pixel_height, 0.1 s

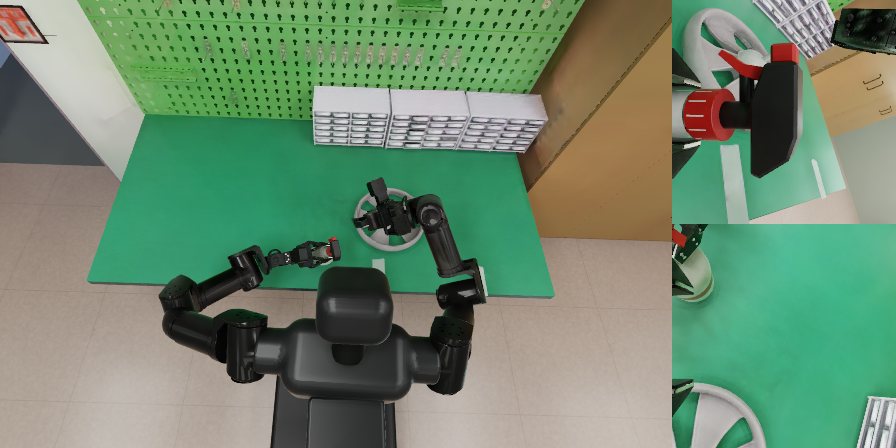R 116 1140 646, -45 77 44, 82 17 54, 62. L 1 1259 570, 89 32 31, 18 37 -91, 36. Camera 1397, 2 88 48, 100 -2 0

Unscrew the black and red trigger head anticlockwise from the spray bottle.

R347232266471499476501 L331255142481495481464
